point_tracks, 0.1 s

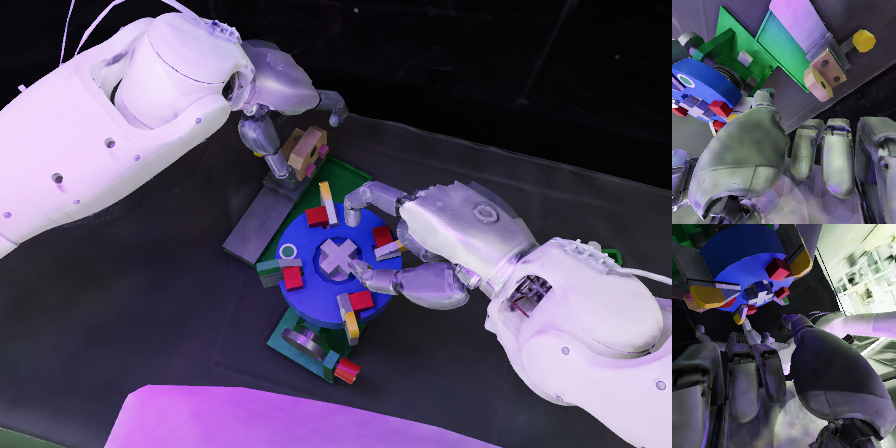R 22 19 561, -72 16 67, 3 98 -21, 33, tips -46 -72 200, -42 -112 200, -21 -75 99, -2 -79 92, 15 -87 82. L -43 -100 707, 7 45 89, 54 -76 35, 80, tips -59 54 200, -60 149 200, -20 75 102, 0 77 96, 19 83 84. Camera 796, 0 -40 -92
0: (464.4, 223.6, 0.480)
1: (357.2, 217.1, 0.566)
2: (359.0, 270.4, 0.555)
3: (-0.046, -0.072, 0.200)
4: (-0.042, -0.112, 0.200)
5: (-0.021, -0.075, 0.099)
6: (-0.002, -0.079, 0.092)
7: (0.015, -0.087, 0.082)
10: (287.5, 78.2, 0.600)
11: (323.1, 115.9, 0.724)
12: (278.1, 173.2, 0.689)
13: (-0.059, 0.054, 0.200)
14: (-0.060, 0.149, 0.200)
15: (-0.020, 0.075, 0.102)
16: (0.000, 0.077, 0.096)
17: (0.019, 0.083, 0.084)

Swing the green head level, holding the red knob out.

0: (471.3, 222.8, 0.479)
1: (361.7, 214.4, 0.564)
2: (362.6, 272.3, 0.551)
3: (-0.047, -0.071, 0.200)
4: (-0.042, -0.113, 0.200)
10: (286.1, 79.0, 0.589)
11: (321.2, 121.7, 0.710)
12: (281.5, 171.5, 0.680)
13: (-0.056, 0.060, 0.200)
14: (-0.056, 0.141, 0.201)
16: (0.000, 0.077, 0.095)
